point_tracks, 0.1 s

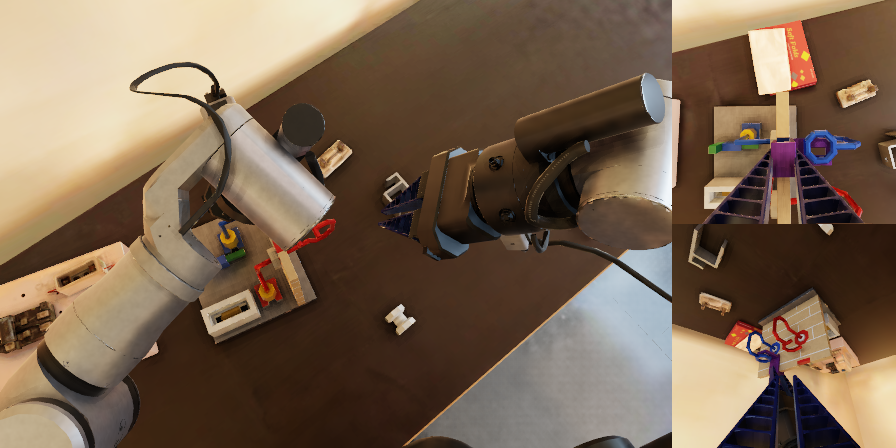R 64 -7 597, -53 16 83, -24 91 -33, 16. L -113 -45 694, -18 -6 98, 91 -39 15, 22. Camera 810, 0 -35 -94
0: (461.6, 197.7, 0.497)
1: (391.4, 205.0, 0.603)
2: (385.4, 231.6, 0.591)
10: (257.8, 191.5, 0.576)
11: (269.4, 186.5, 0.697)
12: (241.7, 198.0, 0.691)

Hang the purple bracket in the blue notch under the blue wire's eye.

0: (461.7, 197.7, 0.497)
1: (391.5, 204.8, 0.603)
2: (385.4, 231.8, 0.591)
10: (256.8, 189.6, 0.578)
11: (261.0, 187.6, 0.698)
12: (247.9, 193.1, 0.695)
